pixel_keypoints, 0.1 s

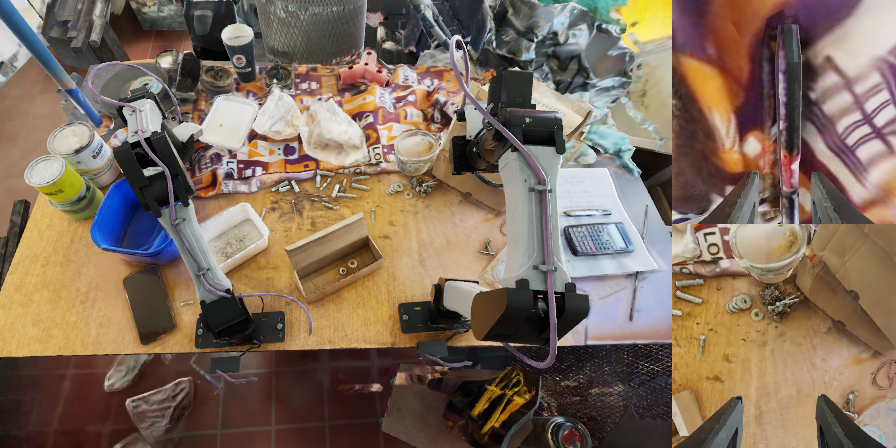R 254 -126 736, -3 -1 100, 100 -7 2, 37. L -422 -165 1032, 4 37 93, 92 34 -18, 27. Camera 874, 0 -45 -89

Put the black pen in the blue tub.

R652389500611407500641405500 L332378508358418507347412506
